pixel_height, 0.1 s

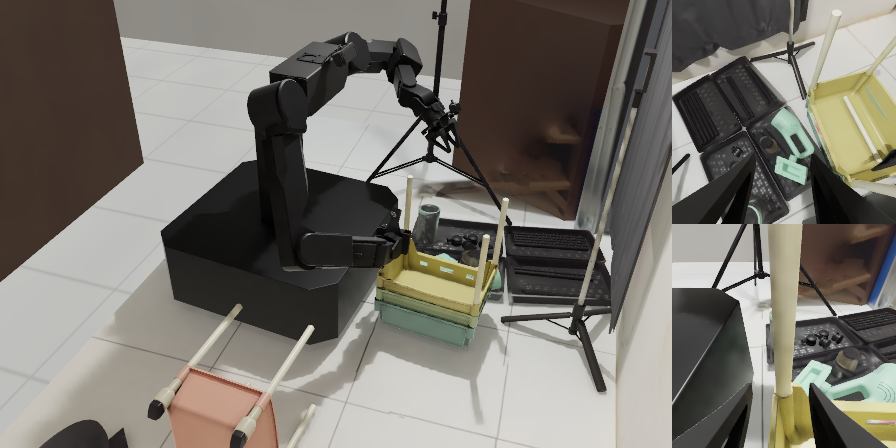R 202 1156 1648, 40 23 89, 91 -1 -41, 43. L 356 937 1788, 53 67 -52, -70 0 -71, 43. Base. Camera 1403, 0 56 83, 100 0 0

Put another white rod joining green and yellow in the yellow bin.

R404229243501500501492 L452147466500500500501 B500500500
